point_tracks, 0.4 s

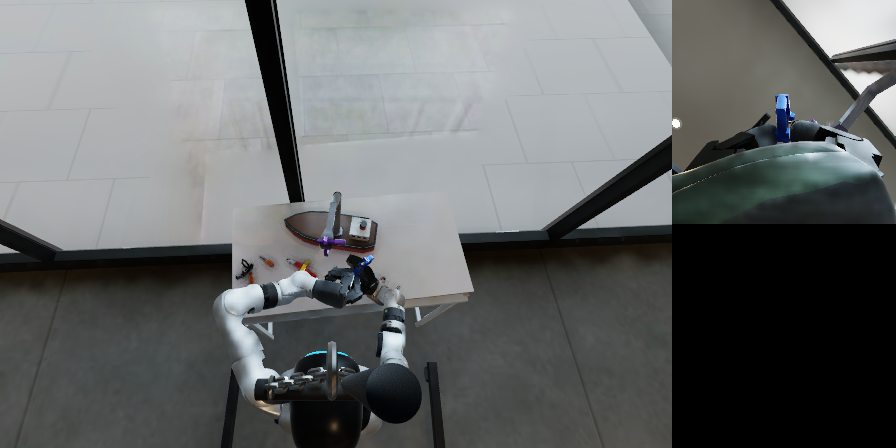R 74 116 914, 12 -50 -86, -72 -64 27, 10, tips -28 78 129, -22 89 127, -57 44 58. L 47 134 897, 61 -46 65, 73 64 -23, 16, tips 22 67 120, 22 86 124, 50 34 46. Camera 1100, 1 -42 -91
0: (355.7, 282.1, 1.017)
1: (367.4, 270.4, 0.910)
2: (359.2, 262.9, 0.918)
3: (-0.028, 0.078, 0.129)
4: (-0.022, 0.089, 0.127)
5: (-0.057, 0.044, 0.058)
10: (325.5, 302.0, 0.820)
11: (358.9, 279.0, 0.893)
12: (348.8, 269.8, 0.901)
13: (0.022, 0.067, 0.120)
14: (0.022, 0.086, 0.124)
15: (0.050, 0.034, 0.046)

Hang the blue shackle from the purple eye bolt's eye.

0: (355.3, 282.1, 1.016)
1: (365.8, 269.0, 0.911)
2: (360.3, 264.0, 0.916)
3: (-0.028, 0.077, 0.129)
10: (321.8, 299.1, 0.822)
11: (355.7, 276.9, 0.894)
12: (350.4, 271.7, 0.900)
